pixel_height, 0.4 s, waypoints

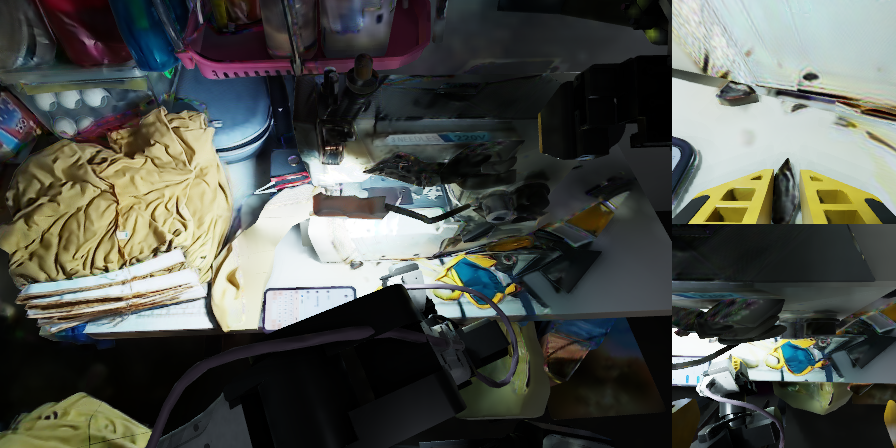R 256 253 243, -3 88 48, 100 0 7, 94. L 106 637 229, -27 50 82, 95 1 31, 12. Camera 649, 2 87 50, 100 -3 0

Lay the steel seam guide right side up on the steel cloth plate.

R610133396500500500500 L395282050502500494495
